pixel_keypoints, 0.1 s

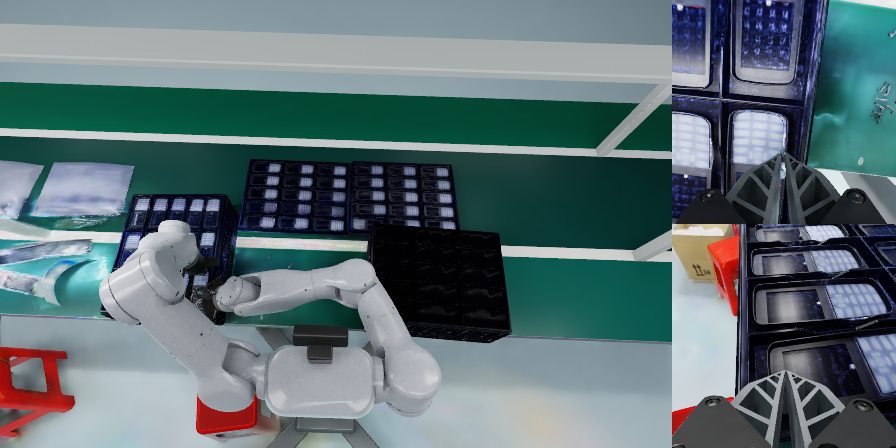R -432 248 1186, -72 21 66, 16 -87 46, 0. L -419 164 1194, -2 45 89, 99 -8 6, 3. Camera 1338, 1 -46 -89

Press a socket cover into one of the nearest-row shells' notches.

R384613502363622502366613502 L357559507372579506368580506
